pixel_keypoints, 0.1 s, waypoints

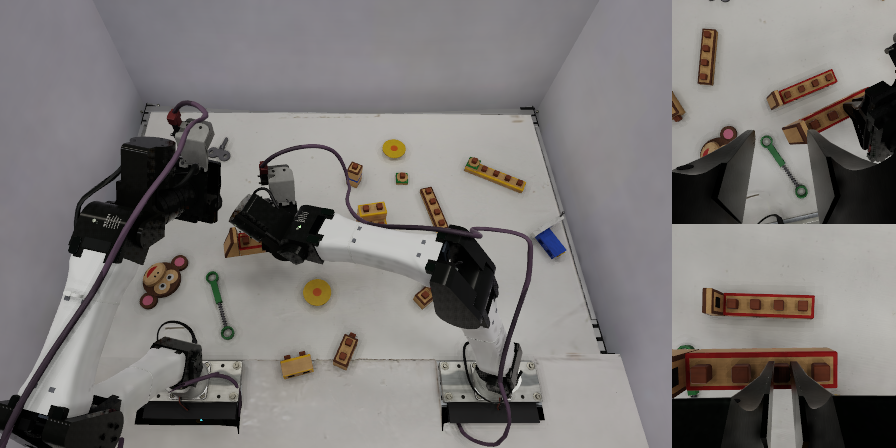R -124 22 925, -23 -26 94, 97 -13 20, 13. L -236 -47 791, 16 -34 93, 97 20 -9, 46. Camera 965, 1 -49 -87

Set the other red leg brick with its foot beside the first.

R438559551433532550442531545 L335494500385467500353457500
